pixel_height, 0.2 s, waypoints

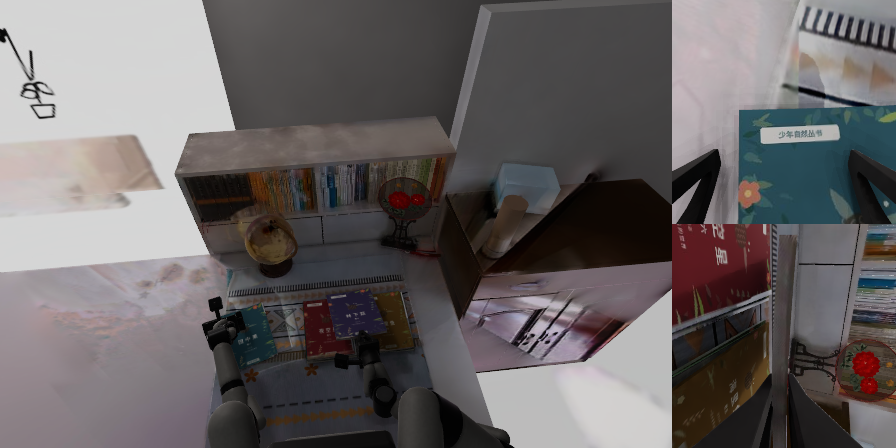R 58 1087 551, -19 31 93, -5 -95 30, 10. L -436 1181 653, -17 74 65, 95 -6 32, 90. Camera 1204, -2 71 70, 100 3 0

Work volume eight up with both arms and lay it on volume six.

R373334114499502498490 L229324016499500501499
